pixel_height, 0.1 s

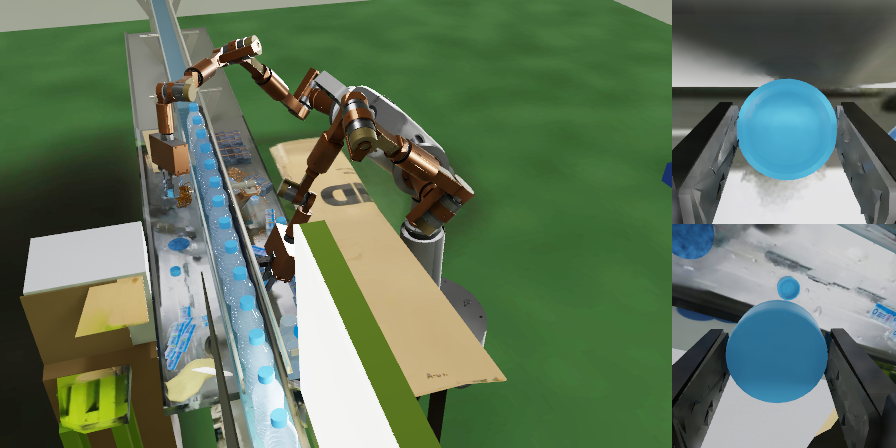R -465 971 1590, 0 98 -19, 62 -15 -77, 31. L -194 1168 1416, -45 88 -13, -29 -1 96, 31. Base. Camera 1222, 0 56 83, 100 0 0

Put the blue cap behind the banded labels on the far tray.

R170208197503494499489 L267278072500500501488 B500500500
